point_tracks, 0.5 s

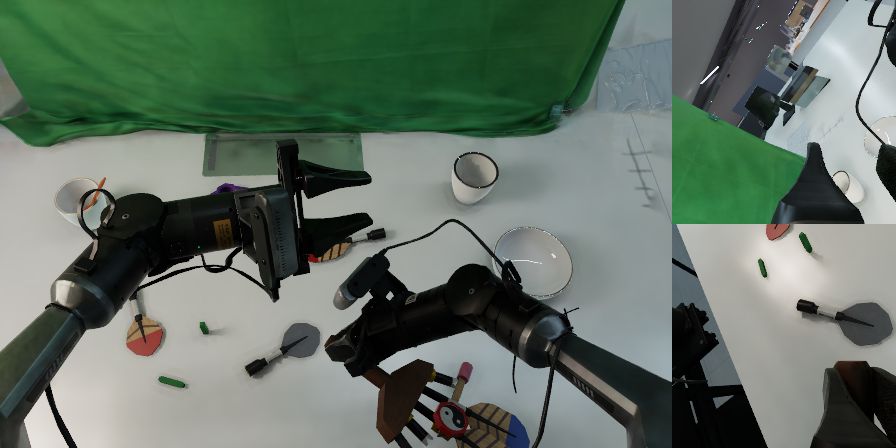R 7 158 729, -68 37 64, 48 -44 76, 22. L 23 -25 582, 96 -17 21, 6 90 44, 41. Camera 824, 2 -51 -86
0: (410.9, 321.4, 0.652)
1: (333.4, 354.5, 0.713)
2: (348.4, 335.1, 0.745)
10: (243.8, 219.4, 0.557)
11: (359.1, 226.6, 0.596)
12: (356.6, 173.1, 0.569)

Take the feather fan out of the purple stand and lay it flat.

0: (364.4, 361.4, 0.678)
1: (320.4, 402.4, 0.754)
2: (317.5, 387.7, 0.764)
10: (243.1, 218.6, 0.557)
11: (358.0, 225.4, 0.597)
12: (355.5, 172.1, 0.570)
